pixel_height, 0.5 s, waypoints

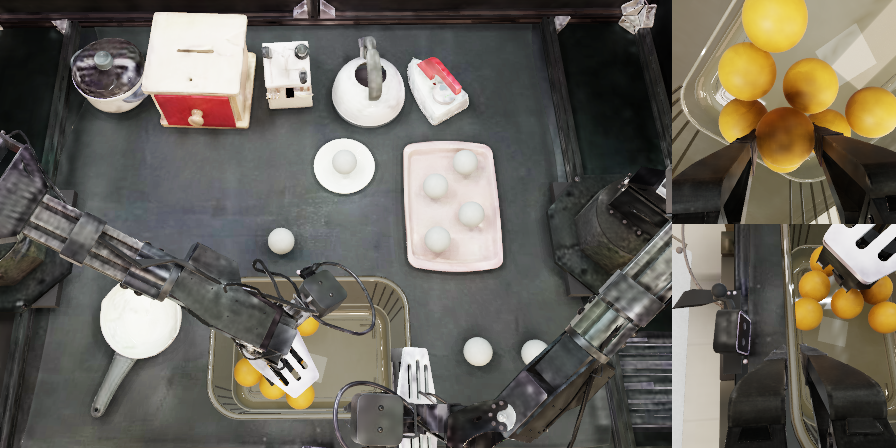R 30 743 34, -71 70 4, -2 -8 100, 7. L -84 813 118, -5 100 2, 66 5 -75, 34. Camera 867, 1 93 35, 100 -1 0

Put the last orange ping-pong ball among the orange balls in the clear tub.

R352415125500500500493 L267353056500500500515
